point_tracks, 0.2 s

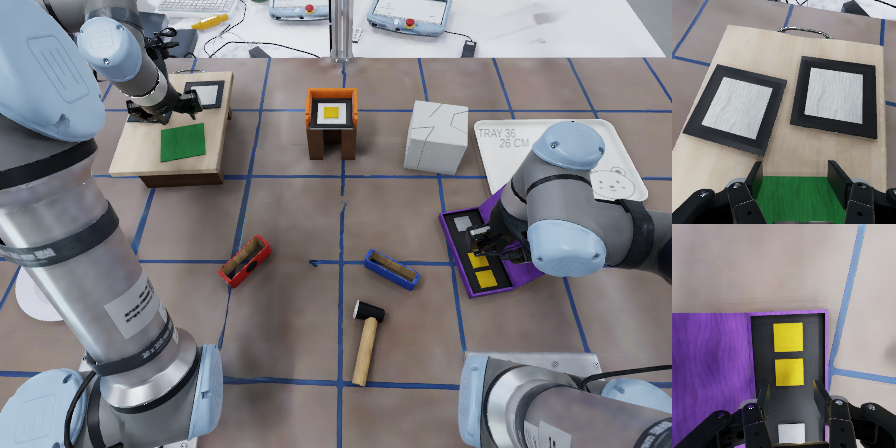R 313 50 722, 1 49 87, -98 16 -8, 44. L -369 -250 817, -10 4 99, 97 -21 11, 62. Camera 725, -1 -49 -87
0: (512.6, 218.8, 0.617)
1: (502.5, 245.6, 0.724)
2: (473.1, 250.9, 0.719)
10: (157.2, 96.3, 0.698)
11: (195.9, 114.0, 0.822)
12: (160.0, 120.2, 0.813)

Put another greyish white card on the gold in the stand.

0: (512.6, 218.6, 0.617)
1: (502.4, 245.4, 0.724)
2: (473.0, 250.7, 0.719)
10: (160.9, 99.2, 0.715)
11: (198.2, 116.0, 0.839)
12: (163.3, 122.1, 0.830)
